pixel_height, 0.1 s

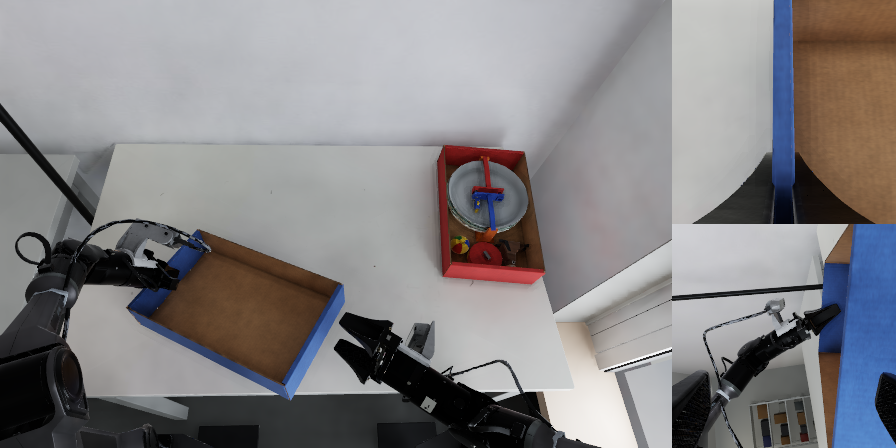R 38 659 167, -84 6 54, -3 99 -16, 93. L -297 784 315, 34 89 30, 89 -20 -42, 9. Camera 850, 3 87 48, 100 -3 0

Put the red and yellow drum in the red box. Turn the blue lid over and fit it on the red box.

R343342194502495501501 L173279069494501493491
